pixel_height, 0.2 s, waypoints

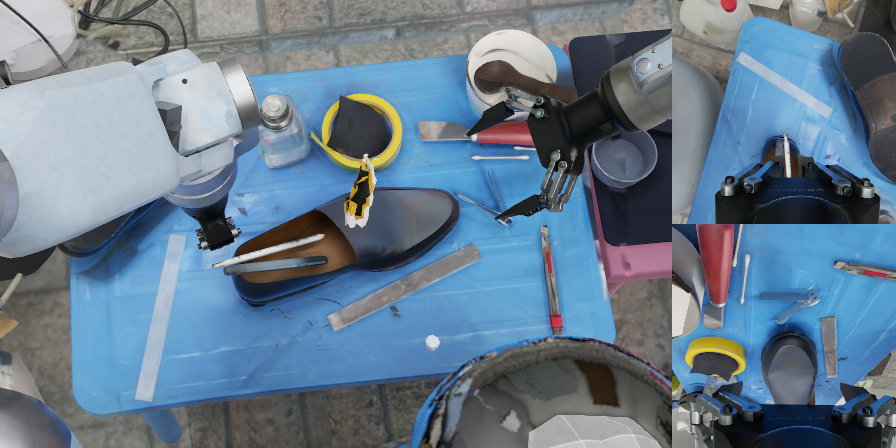R 162 1098 431, -72 66 -19, 25 -1 -97, 103. L -124 1036 339, -1 100 -1, -39 0 92, 16. Camera 1202, 0 95 32, 100 0 0

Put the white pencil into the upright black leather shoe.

done
